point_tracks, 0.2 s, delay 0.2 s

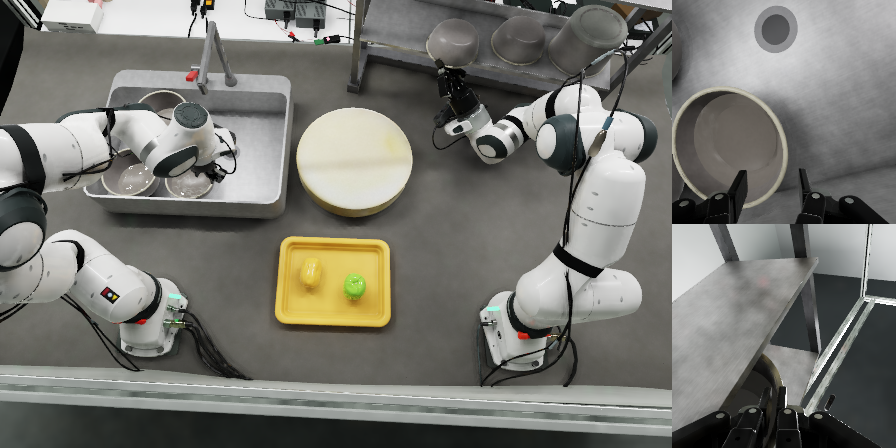R 305 -473 1192, -59 -73 -33, -57 67 -47, 9. L -388 -140 1212, -20 27 94, 91 42 7, 47. Camera 1220, 1 -35 -94
0: (460.6, 96.7, 1.232)
1: (442.8, 59.8, 1.198)
2: (438.2, 64.7, 1.185)
10: (201.2, 159.8, 1.099)
11: (215.9, 181.6, 1.214)
12: (195.1, 172.0, 1.209)

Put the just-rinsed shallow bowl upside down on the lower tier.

0: (460.8, 97.5, 1.232)
1: (444.0, 59.5, 1.204)
2: (436.8, 67.1, 1.183)
10: (204.9, 165.5, 1.136)
11: (220.3, 186.8, 1.252)
12: (196.7, 175.9, 1.246)
